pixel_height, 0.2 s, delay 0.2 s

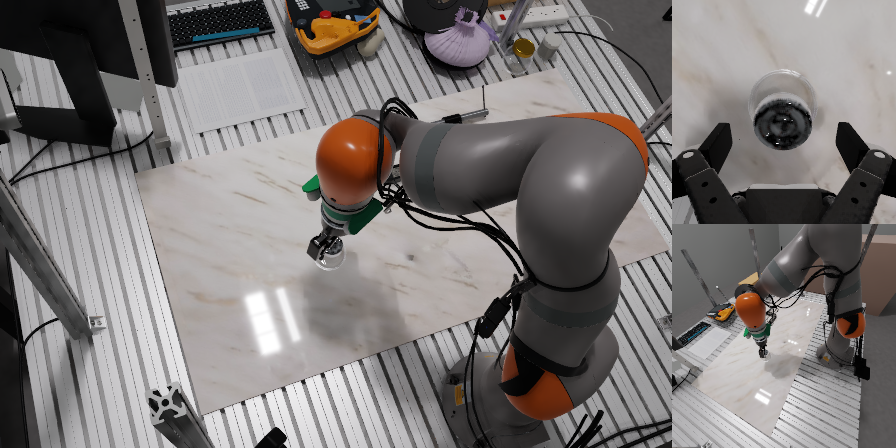R 134 1261 562, 0 100 0, 69 0 72, 89. Camera 1348, 10 90 43, 99 -11 0

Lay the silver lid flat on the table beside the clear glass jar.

R333243091500594500500
